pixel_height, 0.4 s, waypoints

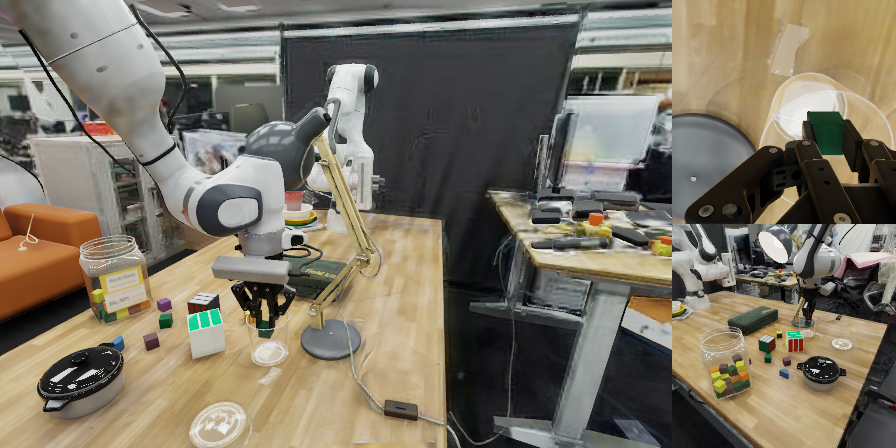R -140 410 593, -2 100 -1, -99 -2 15, 25. Camera 493, 0 30 95, 100 -2 0

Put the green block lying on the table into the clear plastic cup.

R269328069502500498475
